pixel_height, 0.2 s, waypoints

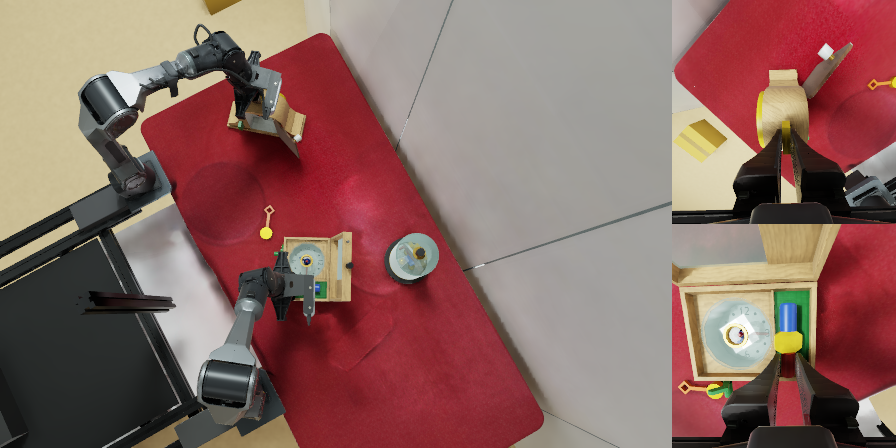R -110 1331 55, 24 97 2, -1 2 -100, 18. L -194 1226 514, 16 99 -3, -20 1 -98, 9. Camera 1397, 0 99 16, 100 0 0

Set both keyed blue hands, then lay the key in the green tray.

R293289072499501500515 L257099171499500500491
